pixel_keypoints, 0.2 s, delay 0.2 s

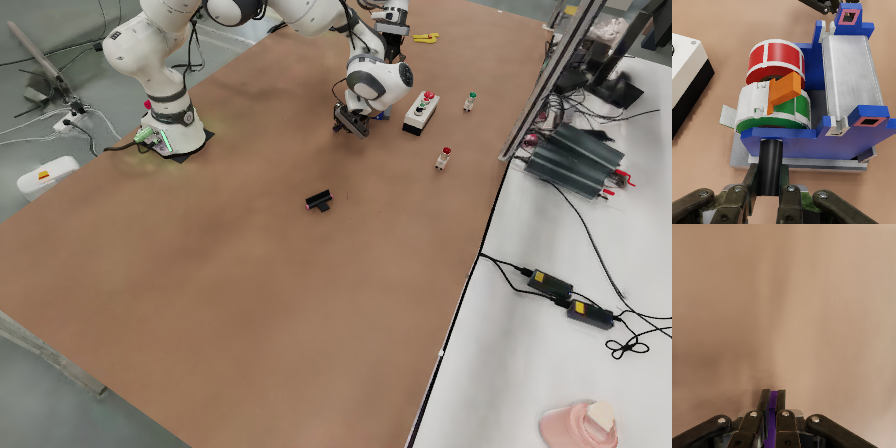R 4 -337 1285, -55 19 81, -72 -61 -34, 9. L 180 -556 1395, -17 93 32, -98 -20 4, 20. Camera 863, 6 -60 -80

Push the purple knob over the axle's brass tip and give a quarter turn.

R522341504504367502500361505 L554230500545281500549282500
